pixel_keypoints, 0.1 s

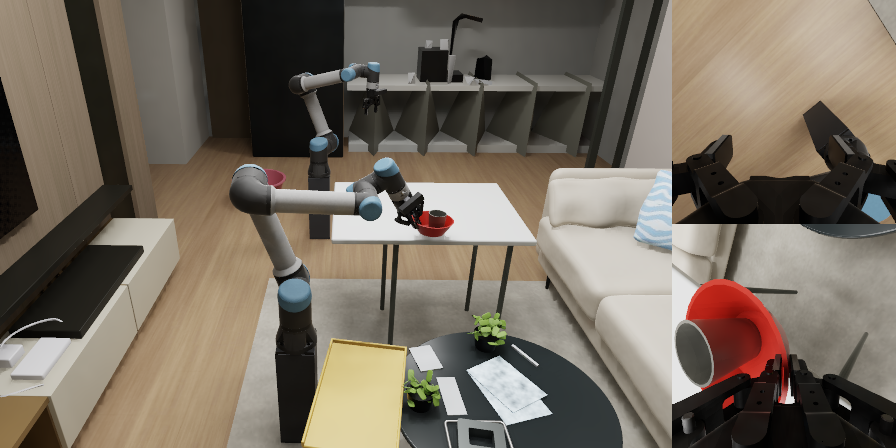R 298 0 1892, 46 67 58, -77 63 -11, 7. L 219 -698 3200, -3 88 48, -68 33 -65, 85. Camera 619, 0 -89 -45

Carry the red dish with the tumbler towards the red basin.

R552452540564480544562484543 L536306500
